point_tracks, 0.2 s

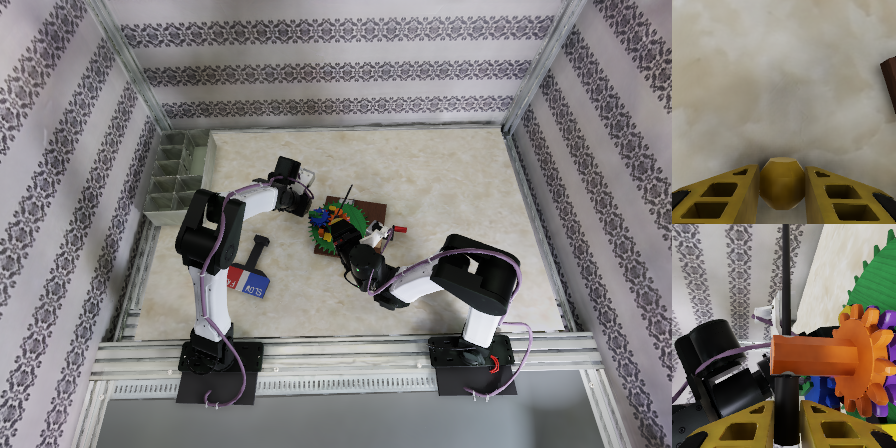R 1 1 945, -42 -71 56, 17 55 82, 12. L -107 -62 1119, 23 5 97, 89 39 -23, 21. Camera 957, -1 -50 -87
0: (357.4, 260.5, 0.877)
1: (335.2, 220.8, 0.932)
2: (337.2, 227.6, 0.958)
10: (286.2, 199.0, 1.003)
11: (306.5, 206.2, 1.115)
12: (294.6, 201.0, 1.124)

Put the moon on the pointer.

0: (357.5, 260.5, 0.877)
1: (335.7, 222.2, 0.937)
2: (337.0, 226.5, 0.953)
10: (284.3, 192.8, 0.975)
11: (303.6, 200.1, 1.088)
12: (294.8, 196.3, 1.095)
